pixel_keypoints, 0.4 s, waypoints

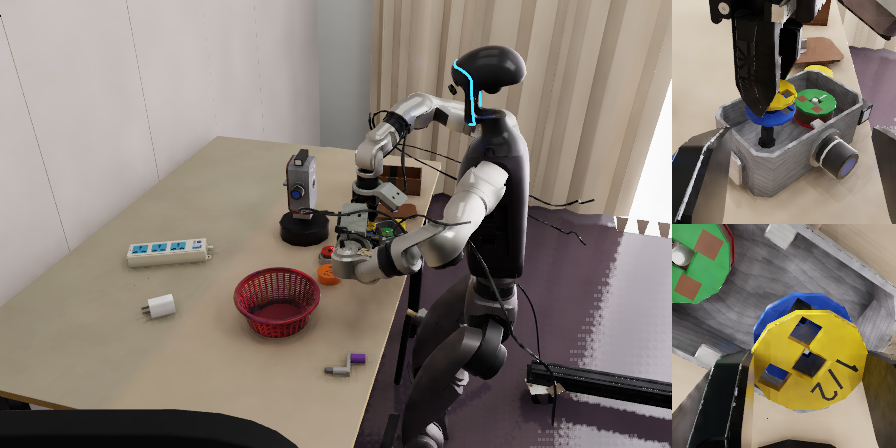R 73 -1 1321, 2 86 51, -53 44 -72, 39. L 59 12 1192, 23 -36 90, 97 7 -23, 53. Camera 756, 0 -86 -51

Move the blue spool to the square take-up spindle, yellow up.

R530434502532499492528506513 L516542500547511500510507501
